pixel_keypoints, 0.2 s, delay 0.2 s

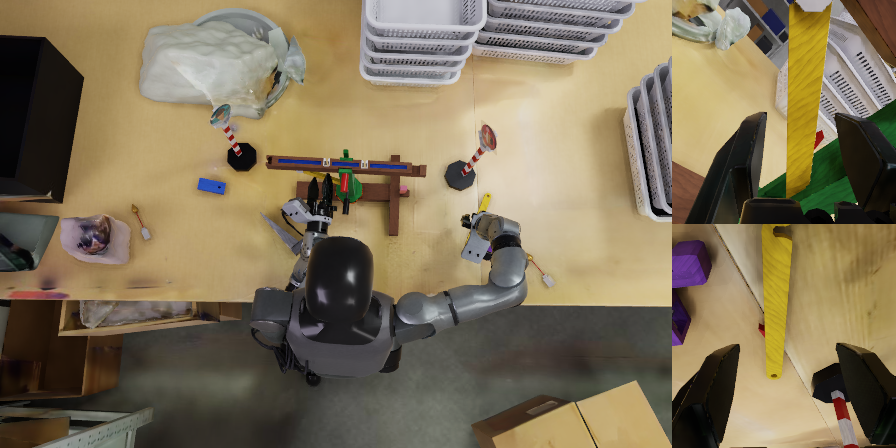R 354 0 1313, 8 -3 100, -92 -38 6, 59. L -34 -105 1237, 8 -97 21, 68 -11 -73, 42. Camera 1340, 0 -22 -98

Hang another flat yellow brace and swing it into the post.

R652502504655508504631493504 L481508500495431498476437502
